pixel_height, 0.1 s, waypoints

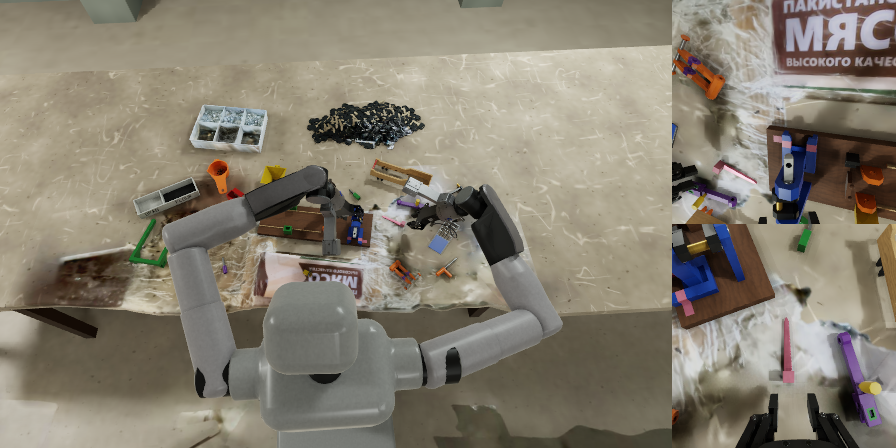R 235 1088 607, -43 86 27, 50 -2 87, 27. L 37 1018 583, 35 91 21, -94 33 12, 40. Camera 1145, -1 88 48, 100 1 0

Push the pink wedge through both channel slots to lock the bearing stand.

R409222038499500500501 L352216126500500500499
